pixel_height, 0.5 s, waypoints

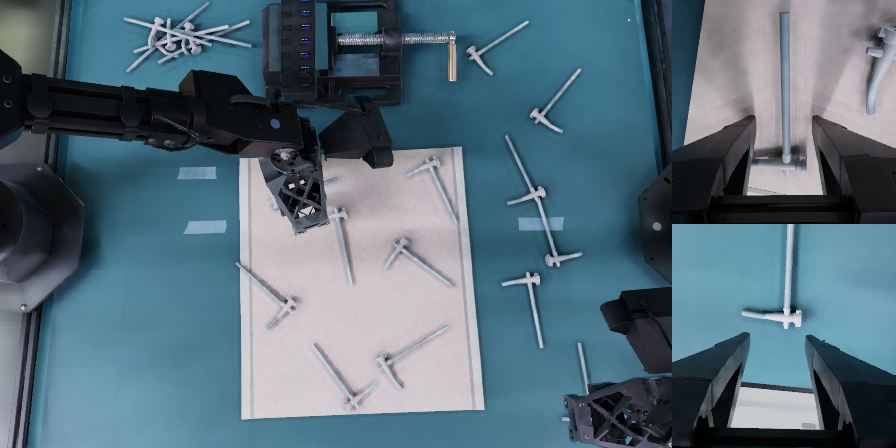R 285 692 -52, 0 100 0, 100 0 9, 31. L -80 767 220, -3 100 0, 33 0 -94, 30. Camera 784, -3 97 22, 100 3 0

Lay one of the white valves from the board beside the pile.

R615405092500500500498 L296190017500500500470
